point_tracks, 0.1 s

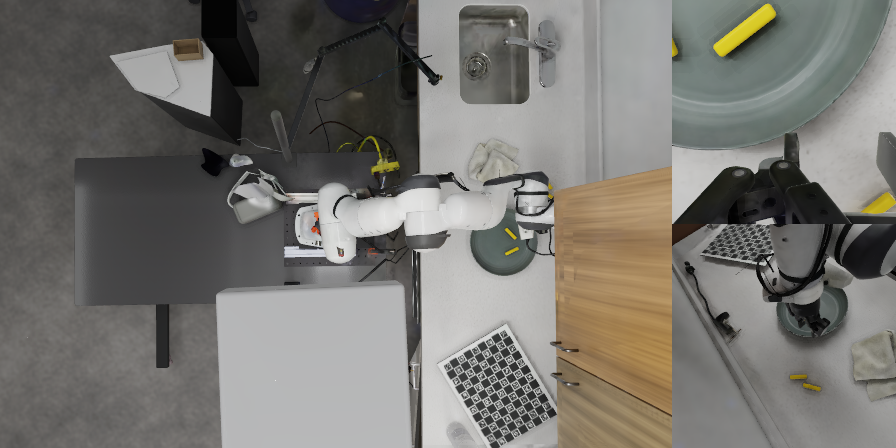R 698 -34 1928, 3 2 100, -16 -99 2, 50. Camera 2010, 1 -2 -100
0: (543.6, 213.2, 1.808)
1: (533.4, 224.1, 1.927)
2: (530.2, 204.8, 1.929)

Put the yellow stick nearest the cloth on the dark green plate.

0: (556.9, 194.4, 1.808)
1: (541.0, 205.7, 1.929)
2: (548.6, 187.7, 1.928)
